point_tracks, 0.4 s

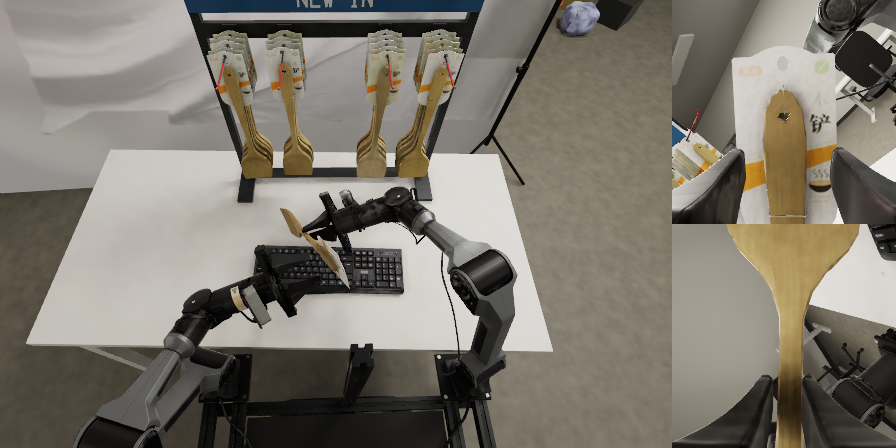R -63 21 878, -93 30 22, 37 84 39, 15. L -52 90 716, 93 -36 -3, 34 85 41, 50. Camera 1016, 0 -51 -86
0: (356.9, 217.5, 0.852)
1: (307.1, 226.8, 0.872)
2: (312.9, 238.9, 0.885)
10: (253.0, 291.6, 0.720)
11: (316.1, 284.1, 0.730)
12: (303.0, 255.7, 0.702)

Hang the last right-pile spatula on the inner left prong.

0: (356.9, 217.5, 0.852)
1: (308.4, 229.4, 0.875)
2: (311.6, 236.3, 0.882)
10: (262.9, 284.3, 0.725)
11: (325.7, 279.8, 0.729)
12: (313.2, 250.4, 0.702)
